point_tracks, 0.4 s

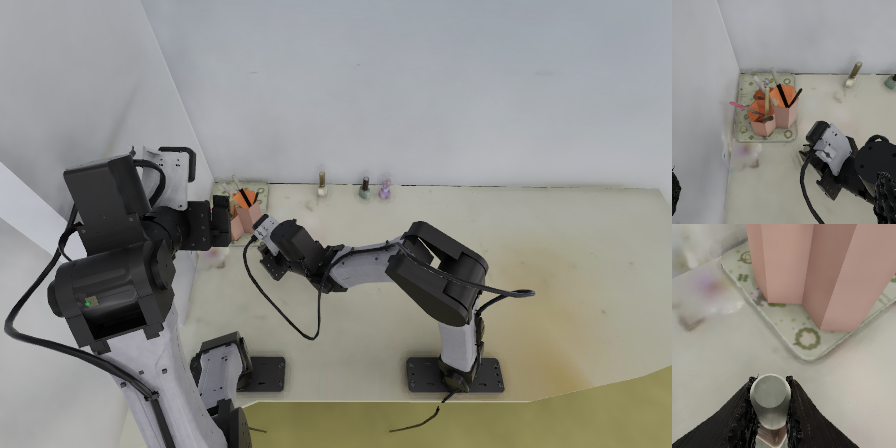R -170 57 882, -67 -13 73, 60 -68 43, 15. L -212 -26 551, -2 -33 94, 100 3 3, 94. Camera 856, 3 -52 -85
0: (294.4, 258.2, 0.795)
1: (259.1, 253.6, 0.875)
2: (269.3, 243.0, 0.890)
10: (156.9, 235.9, 0.437)
11: (231.1, 207.5, 0.552)
12: (153.1, 205.3, 0.549)

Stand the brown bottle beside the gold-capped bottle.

0: (322.3, 240.9, 0.795)
1: (289.4, 228.1, 0.880)
2: (295.9, 223.2, 0.888)
10: (157.0, 236.1, 0.437)
11: (231.3, 207.6, 0.552)
12: (153.2, 205.5, 0.549)
